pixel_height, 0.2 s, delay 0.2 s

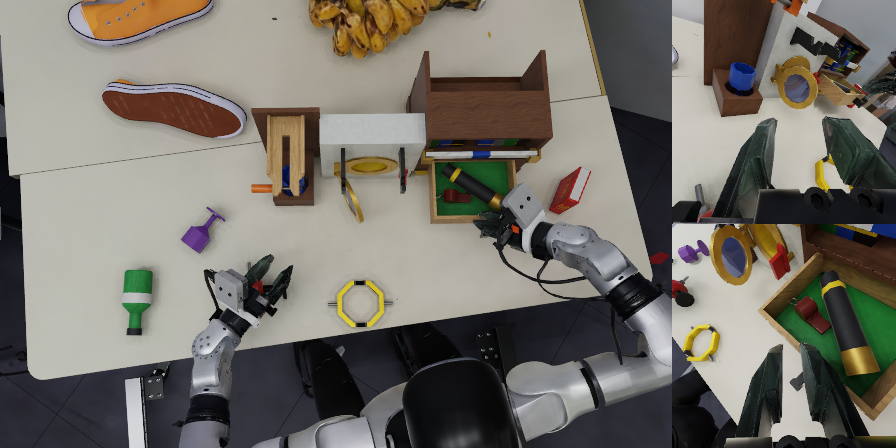R 251 978 204, -67 64 38, 65 25 72, 15. L -94 976 127, 58 15 80, 77 -42 -48, 41. Camera 1106, 0 98 20, 100 0 0

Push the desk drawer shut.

R467229127501525531499 L280264130500500500501
